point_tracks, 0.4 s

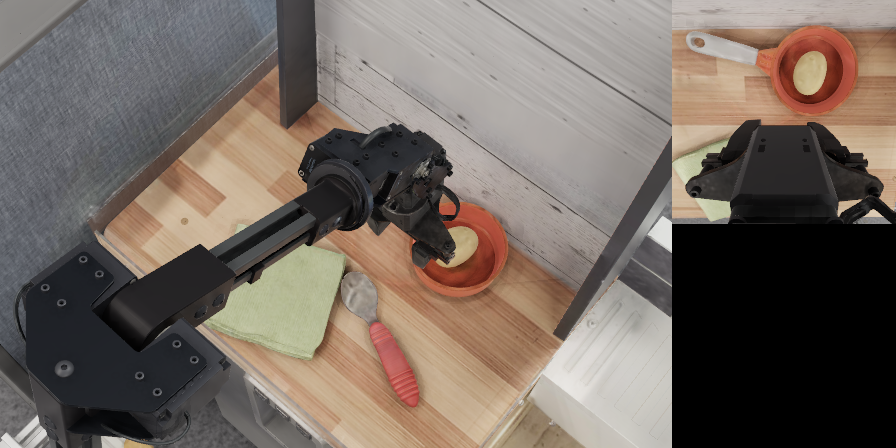R 56 10 832, 7 35 93, 75 59 -28, 40. Camera 837, 0 -43 -90
0: (401.5, 179.6, 0.720)
1: (375.5, 215.0, 0.841)
2: (430.8, 257.8, 0.824)

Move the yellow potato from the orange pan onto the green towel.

0: (440.3, 173.6, 0.729)
1: (418.0, 203.6, 0.850)
2: (467.2, 250.6, 0.832)
